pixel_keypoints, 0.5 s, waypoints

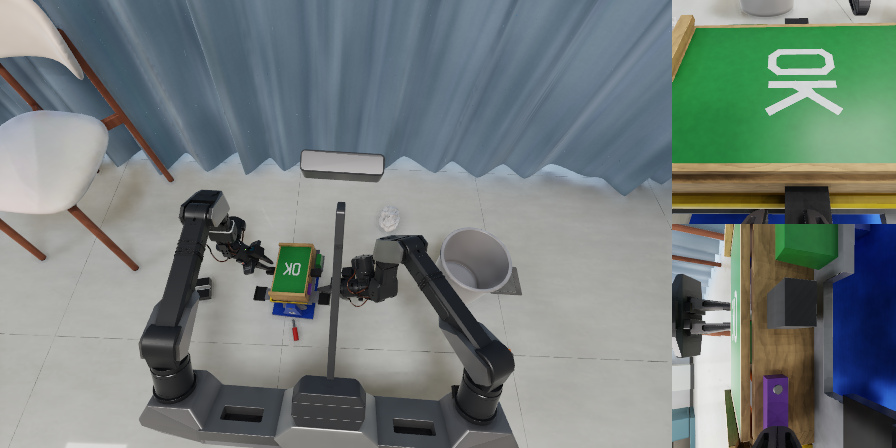R -50 218 1156, -89 13 44, 45 47 76, 0. L -234 145 1225, 64 44 62, -11 86 -49, 19. Camera 1284, 2 -49 -87

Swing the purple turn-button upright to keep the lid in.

R509602518475603517478606517 L406542500433571498435552502
